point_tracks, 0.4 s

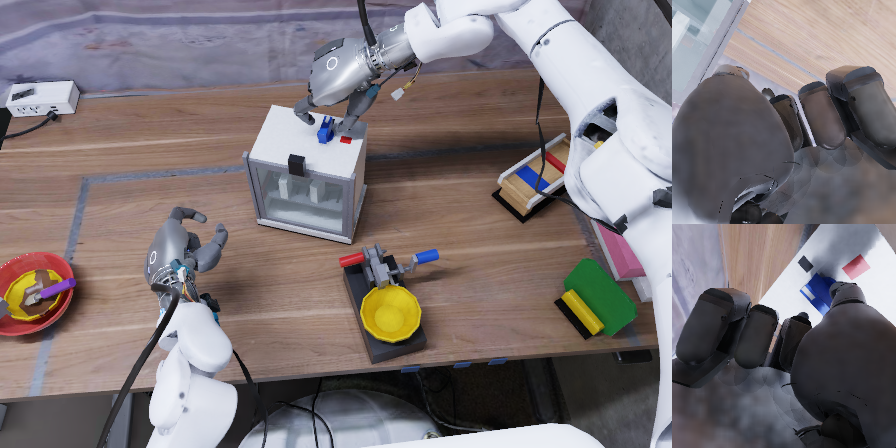R -16 -173 873, -12 34 93, 96 27 2, 36, tips -34 -135 249, -32 -182 251, -8 -135 152, 11 -139 143, 32 -146 135. L -212 -2 868, 37 -30 88, -89 -38 25, 23, tips -21 150 239, -20 179 238, 0 141 147, 18 145 139, 35 150 128. Camera 885, 0 -54 -84
0: (334.9, 80.8, 0.761)
1: (310.9, 118.6, 0.872)
2: (342.6, 127.6, 0.874)
3: (-0.034, -0.135, 0.249)
4: (-0.032, -0.182, 0.251)
5: (-0.008, -0.135, 0.152)
6: (0.011, -0.139, 0.143)
7: (0.032, -0.146, 0.135)
10: (164.0, 247.2, 0.762)
11: (200.8, 218.4, 0.873)
12: (221.6, 227.9, 0.862)
13: (-0.021, 0.150, 0.239)
14: (-0.020, 0.179, 0.238)
15: (0.000, 0.141, 0.147)
16: (0.018, 0.145, 0.139)
17: (0.035, 0.150, 0.128)

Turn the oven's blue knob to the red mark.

0: (332.7, 88.2, 0.777)
1: (320.1, 127.4, 0.889)
2: (331.1, 130.4, 0.889)
3: (-0.029, -0.146, 0.245)
4: (-0.028, -0.167, 0.246)
5: (-0.009, -0.135, 0.152)
10: (164.0, 247.2, 0.762)
11: (200.2, 218.1, 0.873)
12: (222.3, 228.2, 0.862)
13: (-0.021, 0.151, 0.239)
14: (-0.019, 0.178, 0.238)
